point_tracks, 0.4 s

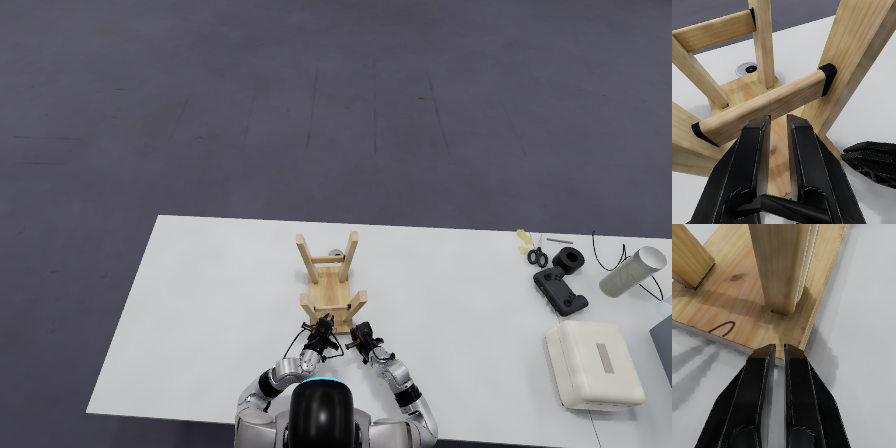R 53 326 1186, -42 -27 87, 90 -26 36, 5. L -18 264 1101, 33 -52 79, 91 39 -12, 9. Camera 1207, 3 -57 -82
0: (373.3, 353.0, 1.082)
1: (349.7, 332.6, 1.181)
2: (356.8, 329.7, 1.190)
10: (313.8, 350.7, 1.007)
11: (334.2, 319.7, 1.099)
12: (324.9, 315.5, 1.103)

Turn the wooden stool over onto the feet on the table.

0: (377.8, 352.8, 1.075)
1: (350.2, 328.6, 1.162)
2: (360.4, 327.2, 1.181)
10: (318.2, 354.6, 1.011)
11: (335.3, 320.6, 1.103)
12: (325.5, 314.9, 1.098)
